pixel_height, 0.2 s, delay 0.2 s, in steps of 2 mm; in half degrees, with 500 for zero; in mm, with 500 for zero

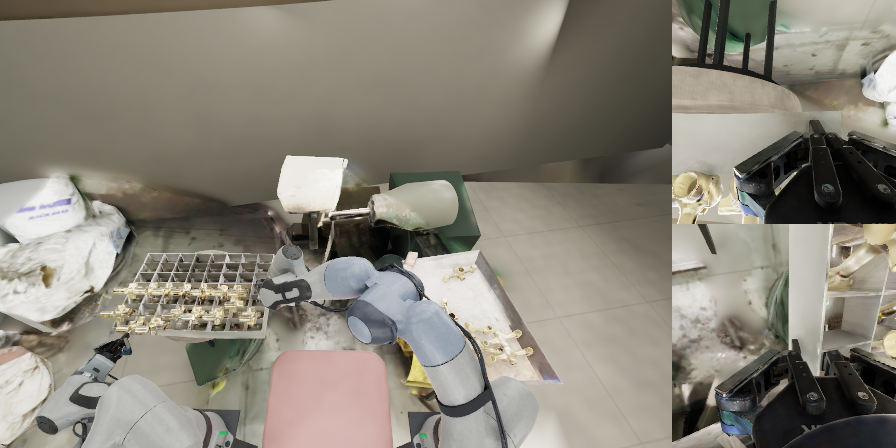R -271 1137 567, -39 92 0, -92 -39 -1, 24. L -776 1137 396, -3 51 86, -100 -2 -3, 0. Camera 1672, 1 77 64, 100 -1 0

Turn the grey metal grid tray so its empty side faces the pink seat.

R263302270498501500499 L127326277502502500500
